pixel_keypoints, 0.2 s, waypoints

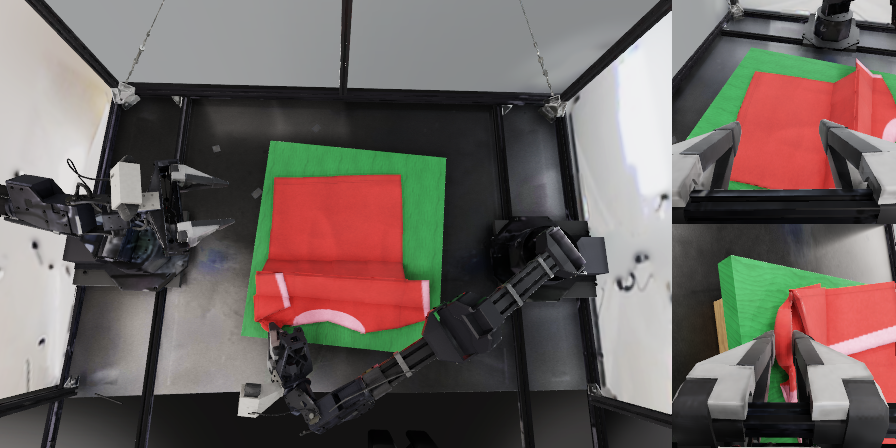R -136 224 839, -48 -57 66, 20 -81 -56, 12. L -190 -36 670, 92 -10 39, 20 95 -23, 60. Camera 962, 1 -23 -97

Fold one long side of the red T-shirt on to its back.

R461731487437666486438657494 L312477500392502500386436500
